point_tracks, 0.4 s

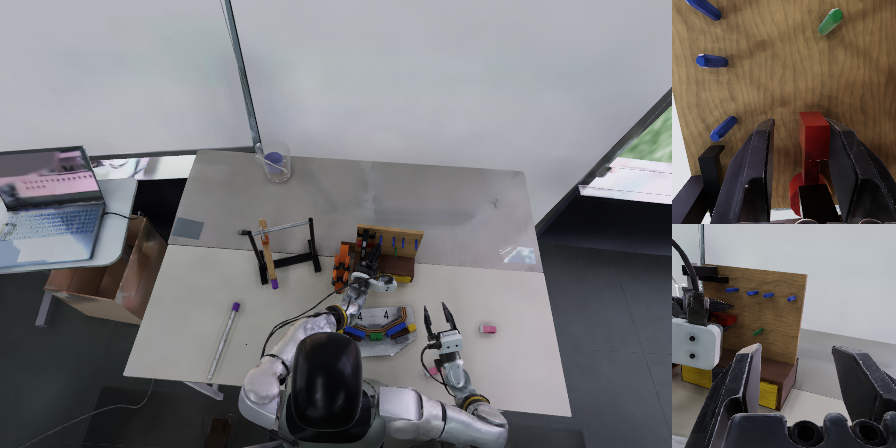R 251 215 1020, -20 -90 38, 98 -21 0, 40. L 119 73 1142, 42 -78 47, -7 48 87, 26. Camera 1136, 0 -51 -86
0: (448.7, 356.9, 0.974)
1: (422.9, 310.9, 1.020)
2: (445.8, 305.9, 1.020)
10: (361.2, 285.4, 1.086)
11: (376.3, 253.0, 1.162)
12: (379.0, 246.1, 1.122)

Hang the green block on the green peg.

0: (446.7, 356.3, 0.978)
1: (410.9, 317.5, 1.017)
2: (431.2, 306.5, 1.019)
10: (351.0, 299.0, 1.053)
11: (369.8, 266.3, 1.129)
12: (372.5, 259.4, 1.088)
